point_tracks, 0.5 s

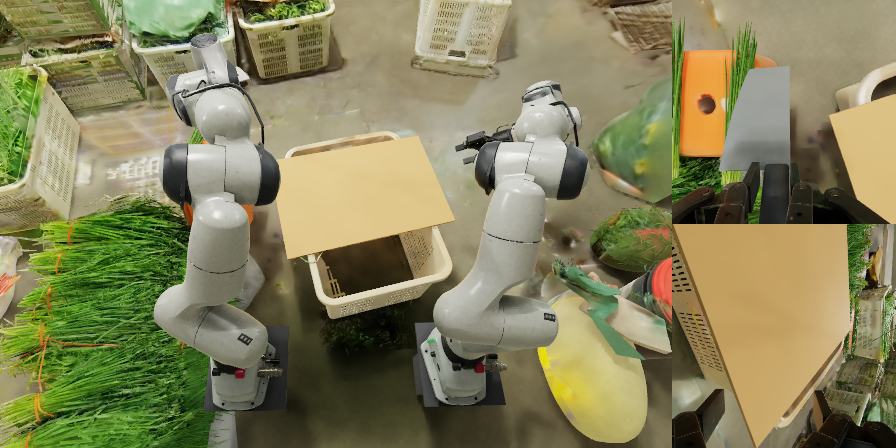R 429 -236 1337, -82 21 53, -56 -42 -71, 76. L -342 -316 1296, -1 42 91, 99 10 -3, 29. Camera 1205, 0 -46 -89
0: (497.0, 144.2, 1.274)
1: (465.2, 162.7, 1.371)
2: (455.9, 147.5, 1.303)
10: (224.6, 104.1, 1.187)
11: (240.6, 129.9, 1.295)
12: (226.2, 128.5, 1.297)

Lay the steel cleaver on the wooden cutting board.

10: (252.2, 110.5, 1.173)
11: (262.0, 135.0, 1.282)
12: (255.9, 134.8, 1.282)
